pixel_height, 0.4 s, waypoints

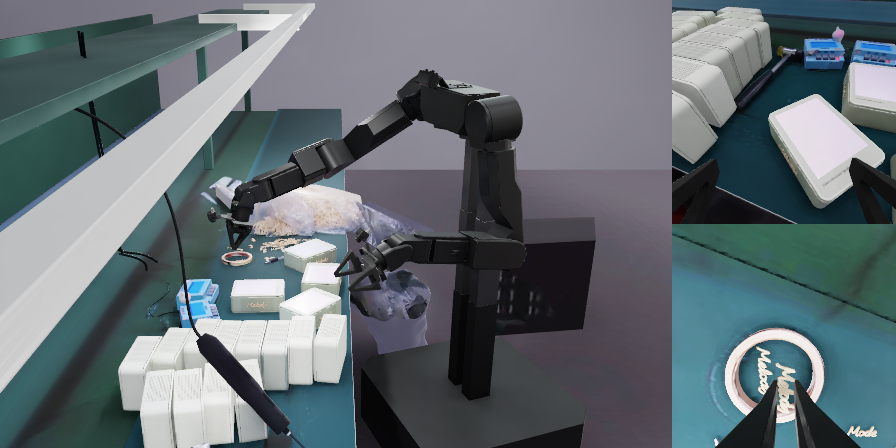R -326 791 1966, -24 97 -9, -35 0 94, 12. L 24 720 1549, -85 40 -34, -36 3 93, 99. Camera 840, 0 34 94, 100 0 0

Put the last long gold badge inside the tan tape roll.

R234250034500499500488 L345281118
